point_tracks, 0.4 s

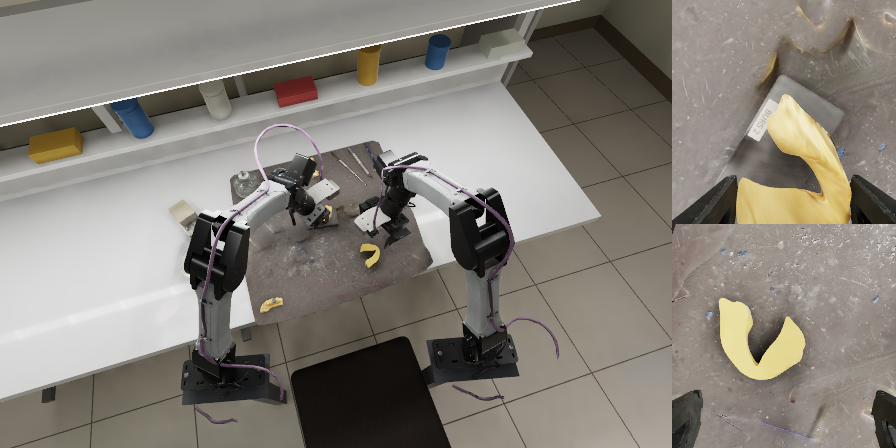R 111 25 1008, -32 65 69, -63 -69 36, 88. L -51 -28 1057, 35 24 90, 64 64 -42, 56. Camera 980, -2 -47 -88
0: (394.7, 202.7, 0.925)
1: (389.4, 246.8, 0.988)
2: (363.2, 219.5, 1.027)
10: (300.3, 201.9, 0.948)
11: (326.7, 222.6, 1.041)
12: (310.4, 206.1, 1.073)

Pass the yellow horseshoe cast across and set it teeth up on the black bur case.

0: (396.4, 204.0, 0.922)
1: (392.7, 249.5, 0.979)
2: (365.3, 222.8, 1.023)
10: (301.5, 203.1, 0.965)
11: (325.7, 222.1, 1.062)
12: (311.4, 206.2, 1.089)
